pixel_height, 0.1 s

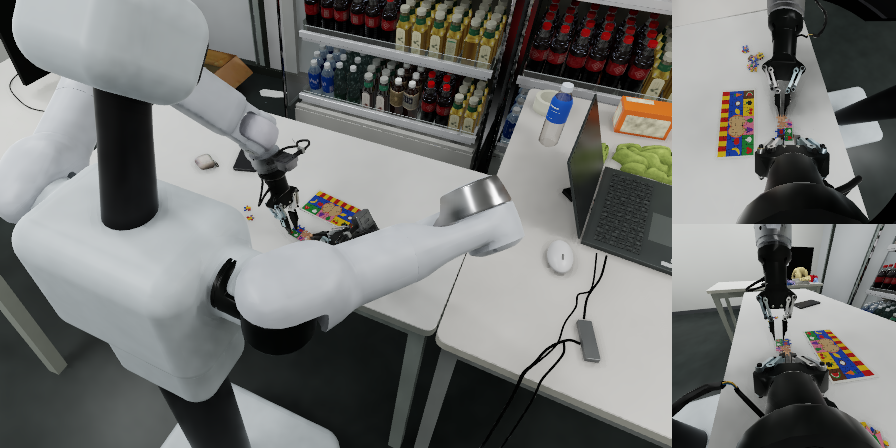R -60 969 909, -65 49 58, 66 0 75, 10. L -116 963 931, 21 97 -15, -61 0 -79, 21. Camera 978, 0 71 70, 100 0 0

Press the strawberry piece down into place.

R314237009500500500499 L292228020500500500482
